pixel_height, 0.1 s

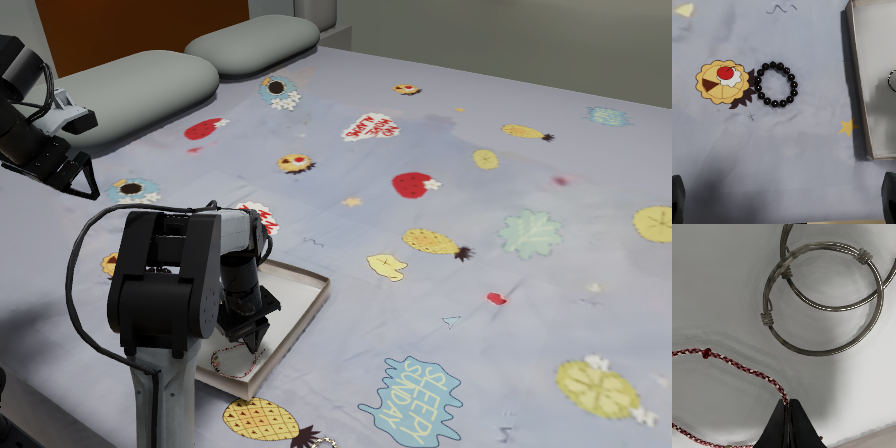R -145 682 619, 4 100 -3, 80 -1 61, 2. L -418 418 716, 25 89 39, 85 -1 -53, 98. Camera 976, 0 57 82, 100 0 0

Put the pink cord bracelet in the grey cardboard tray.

R254351283497499501498 L071184559
